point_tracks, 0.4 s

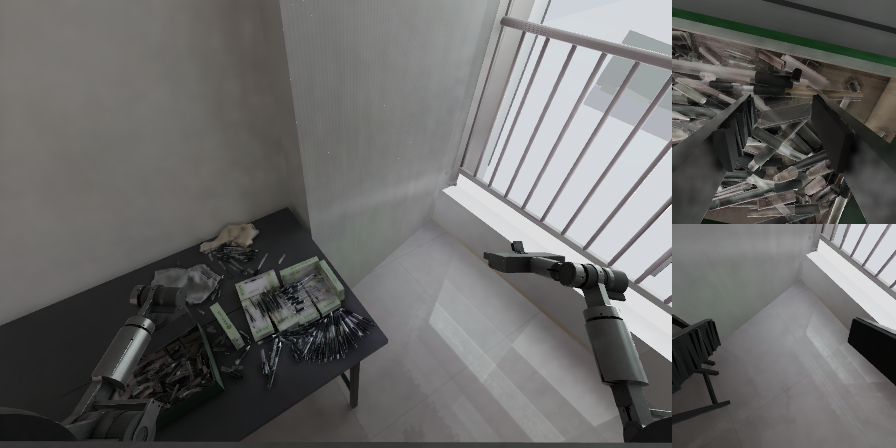R 532 101 1021, 0 -4 100, 100 -1 0, 96. L -514 406 1033, -2 73 68, 72 -46 51, 40. Base. Camera 1055, -3 -70 -72
0: (524.7, 261.9, 0.901)
1: (484.4, 255.9, 1.021)
2: (520.8, 255.6, 1.021)
10: (164.0, 331.0, 0.951)
11: (185.8, 343.6, 1.049)
12: (167.6, 355.9, 1.018)
base: (0.000, 0.000, 0.000)

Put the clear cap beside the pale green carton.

10: (161.9, 327.5, 0.935)
11: (183.9, 341.0, 1.032)
12: (166.1, 352.8, 1.002)
base: (0.000, 0.000, 0.001)
